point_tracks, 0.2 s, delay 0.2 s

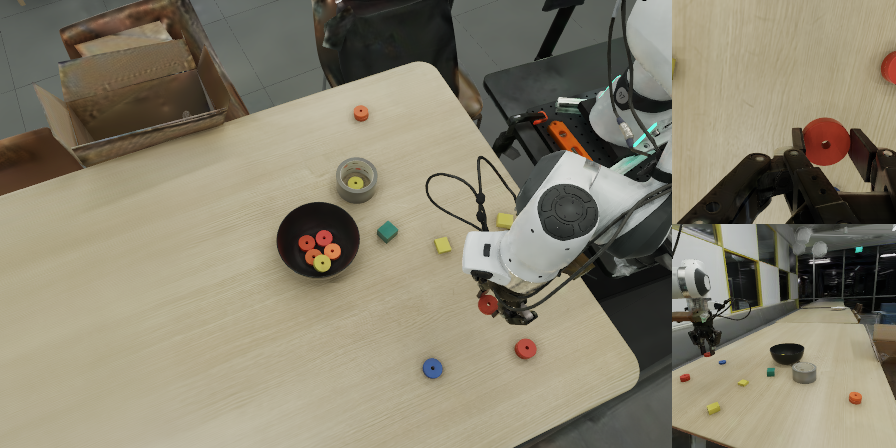R 280 143 876, 2 45 89, 51 76 -40, 35. Camera 958, -1 -46 -89
0: (510.0, 279.6, 0.769)
1: (480.5, 290.3, 0.887)
2: (500.2, 315.5, 0.865)

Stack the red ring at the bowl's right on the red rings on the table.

0: (544.7, 298.6, 0.745)
1: (515.2, 315.4, 0.856)
2: (522.1, 325.4, 0.848)
